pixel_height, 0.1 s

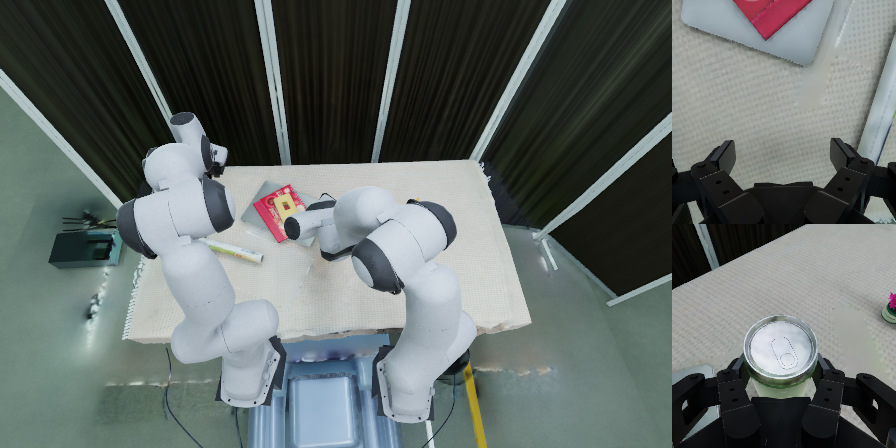R 50 1121 689, 49 66 56, 75 1 -66, 54. L -428 1068 774, 0 100 0, -7 0 -100, 85. Camera 1230, 2 87 50, 100 -2 0

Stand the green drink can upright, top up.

R344215106499500500501 L214186162500500500501
